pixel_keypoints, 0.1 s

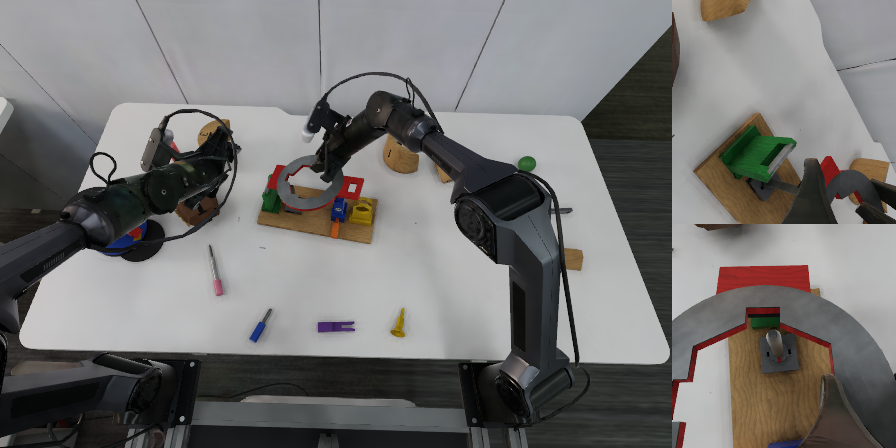R -38 -141 750, -57 23 78, 28 -84 46, 33. L -210 -121 652, 20 -37 91, 53 -74 -41, 56. Camera 765, 2 -44 -90

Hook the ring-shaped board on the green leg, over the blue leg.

R512368510479410519482400499 L355429500398384502384428498
